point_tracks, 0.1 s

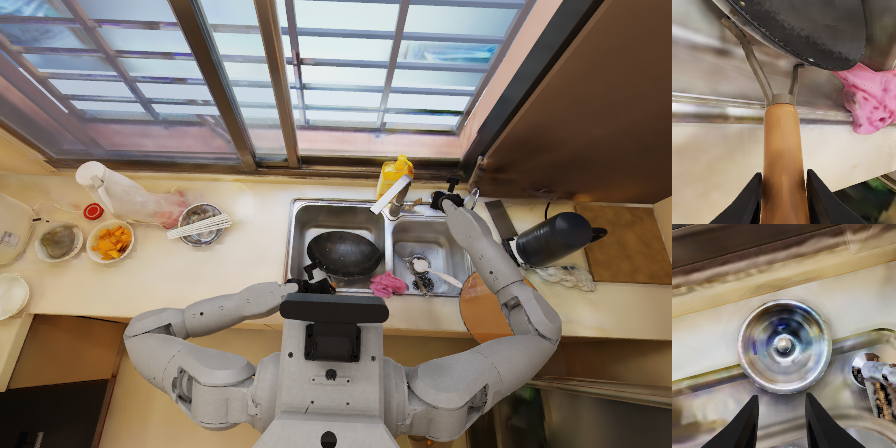R 427 -91 1335, 13 -13 98, 96 27 -9, 29. L -19 248 1204, 53 18 83, 80 -43 -42, 27. Camera 1281, 1 -37 -93
0: (447.6, 203.7, 1.217)
1: (435.7, 200.0, 1.337)
2: (447.7, 203.2, 1.333)
10: (311.2, 291.7, 1.105)
11: (335.9, 289.9, 1.194)
12: (325.7, 294.3, 1.214)

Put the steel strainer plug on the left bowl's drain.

0: (447.1, 203.3, 1.224)
1: (435.4, 199.4, 1.344)
2: (447.2, 202.6, 1.340)
10: (308.6, 292.3, 1.098)
11: (331.0, 291.5, 1.192)
12: (326.6, 293.3, 1.201)
